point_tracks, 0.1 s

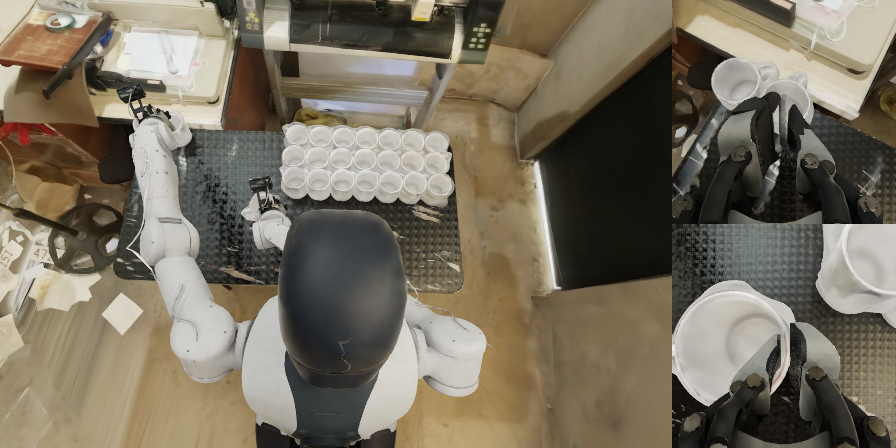R -214 -73 1186, -17 -41 90, 97 -22 8, 6. L -589 -366 1137, -36 -57 74, 91 -40 14, 5. Camera 1220, 1 -30 -95
0: (273.5, 216.3, 1.078)
1: (269.5, 203.5, 1.185)
2: (277.1, 201.9, 1.187)
10: (155.5, 125.4, 1.048)
11: (160.0, 111.0, 1.139)
12: (152.6, 113.7, 1.135)

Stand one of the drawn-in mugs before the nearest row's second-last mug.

0: (273.5, 216.0, 1.077)
1: (270.4, 202.7, 1.183)
2: (276.2, 201.4, 1.185)
10: (155.5, 125.4, 1.048)
11: (159.3, 111.3, 1.138)
12: (153.4, 113.5, 1.136)
